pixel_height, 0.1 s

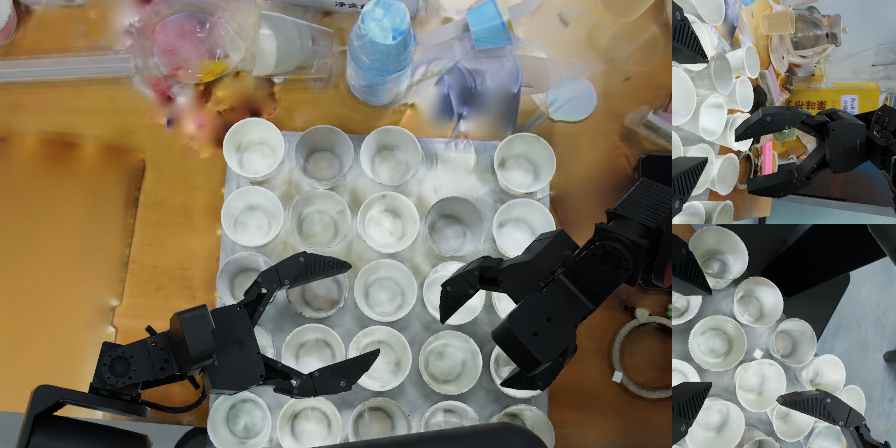R 144 952 51, -35 88 -34, -68 1 73, 81. L 28 945 88, 92 25 31, 32 0 -95, 85. Camera 1060, 0 98 18, 100 0 0

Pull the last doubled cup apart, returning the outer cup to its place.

R499323113501501500501 L383297117500500500501
